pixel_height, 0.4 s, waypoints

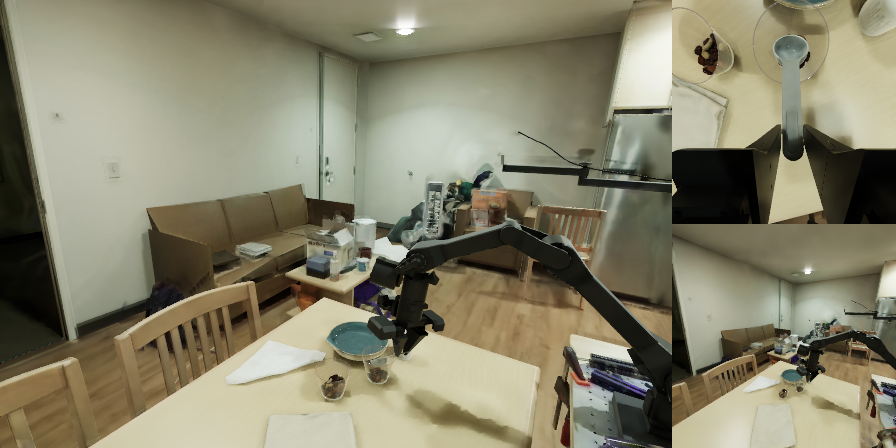R 164 493 712, -13 99 -1, 89 12 43, 18. Camera 624, 0 25 97, 100 -1 0

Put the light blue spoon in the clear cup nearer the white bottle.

R401354124498500499493
